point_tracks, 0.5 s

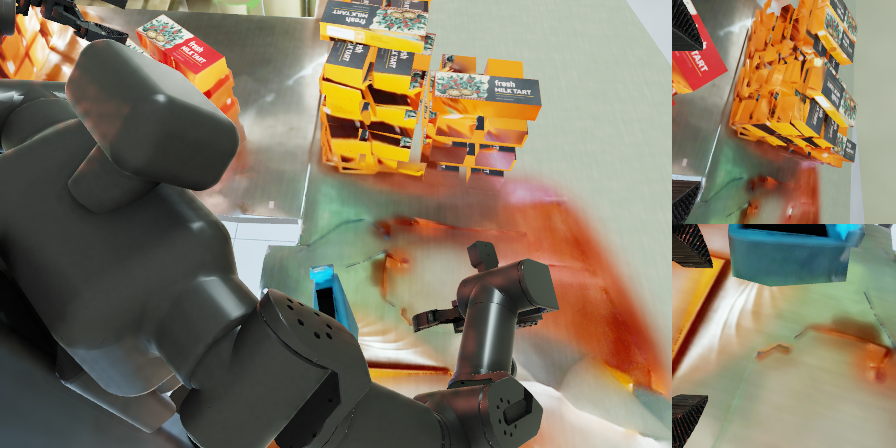R 203 221 1068, -49 38 78, 87 13 48, 105. L -401 -395 990, 80 14 59, 22 84 -50, 105. Camera 1115, 0 -53 -85
0: (470.9, 314.6, 0.974)
1: (407.8, 327.1, 1.037)
2: (453.4, 328.7, 1.098)
10: (65.1, -1.2, 0.919)
11: (133.3, 44.5, 0.958)
12: (132.3, 4.1, 1.021)

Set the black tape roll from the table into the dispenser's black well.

0: (495.1, 322.7, 0.964)
1: (438.5, 344.9, 1.041)
2: (488.0, 336.2, 1.086)
